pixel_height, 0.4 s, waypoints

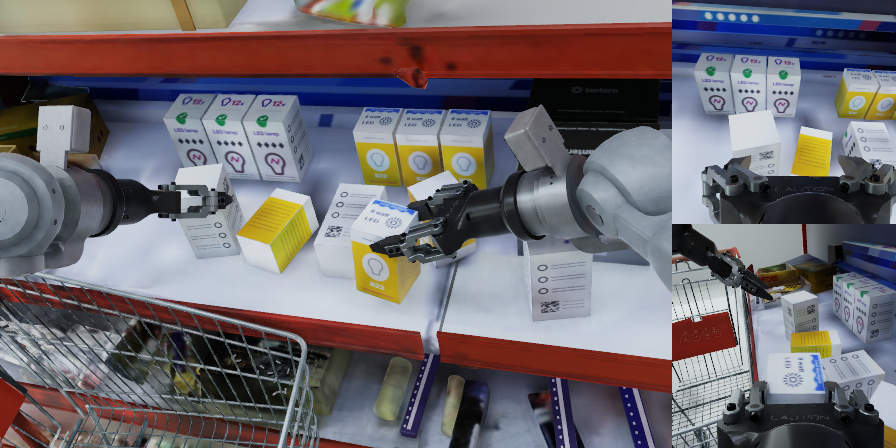R -58 578 591, -81 44 40, 48 10 87, 54. L -283 549 667, 27 66 70, 95 -7 -31, 94. Camera 705, -14 68 72, 98 20 0

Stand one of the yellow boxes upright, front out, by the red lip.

R381249099507490489495 L184204138487478509499
